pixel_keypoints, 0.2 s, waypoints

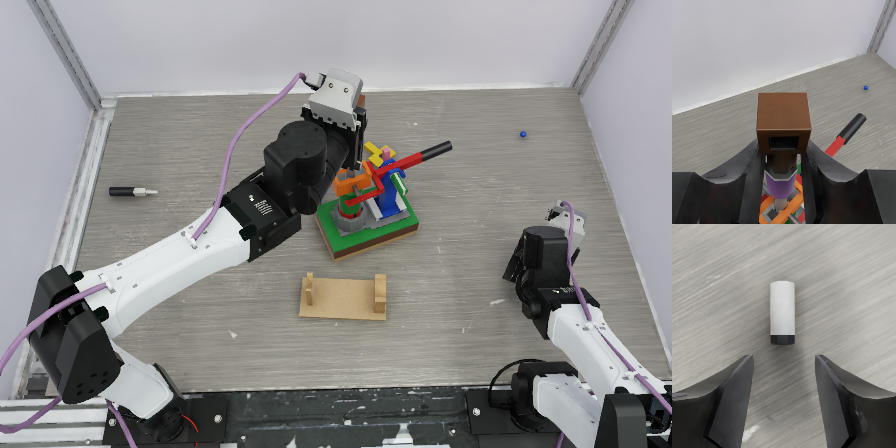R 369 83 1003, 35 -28 89, 90 38 -24, 45. L 27 -159 803, 41 -77 50, 91 35 -20, 24. Camera 959, -1 -51 -86

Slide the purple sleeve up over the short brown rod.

R694605500678555501715578499 L485439522527358521508349517
